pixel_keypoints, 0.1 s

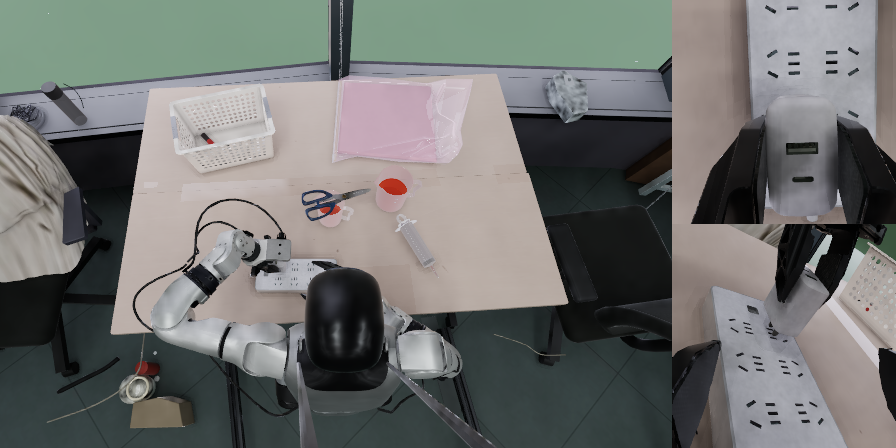R -63 137 918, -92 -35 19, 34 -94 -9, 83. L -146 101 935, 42 34 84, -1 93 -37, 28. Camera 981, 1 -39 -92

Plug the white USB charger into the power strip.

R519610500468613500482552499 L414540502443570504444550500
